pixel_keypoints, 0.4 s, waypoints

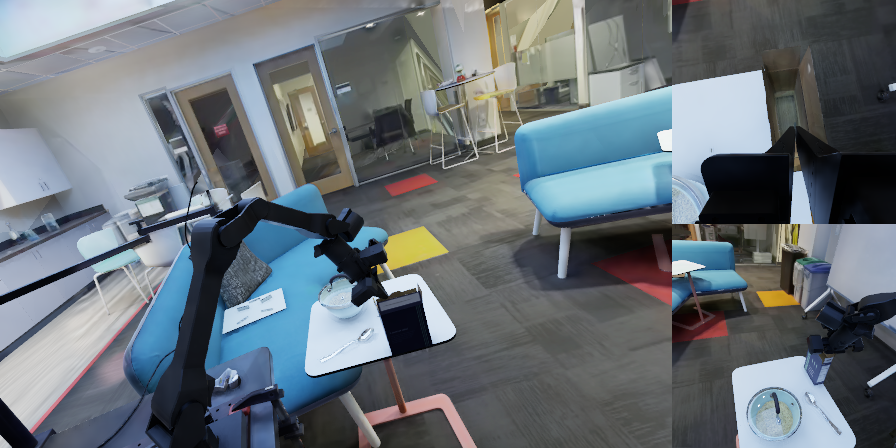R 117 174 805, 70 68 21, -8 37 -92, 0. Camera 623, -29 -90 -33

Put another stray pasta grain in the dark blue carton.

R514559500548603499548609499
